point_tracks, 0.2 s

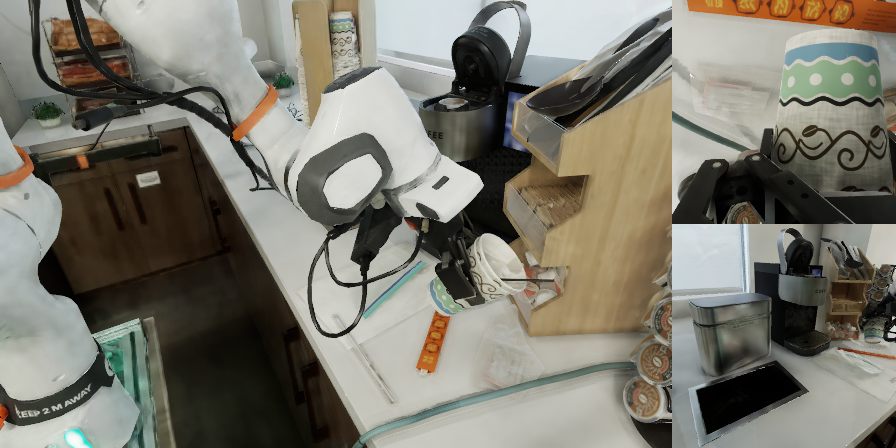R 205 83 613, 56 71 43, 23 -63 74, 78. Camera 500, -9 -86 -50
0: (440.0, 222.3, 0.561)
1: (478.0, 307.4, 0.577)
2: (477.1, 257.8, 0.649)

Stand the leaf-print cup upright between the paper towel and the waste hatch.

0: (413.1, 208.2, 0.578)
1: (458.1, 288.7, 0.589)
2: (458.0, 242.7, 0.661)
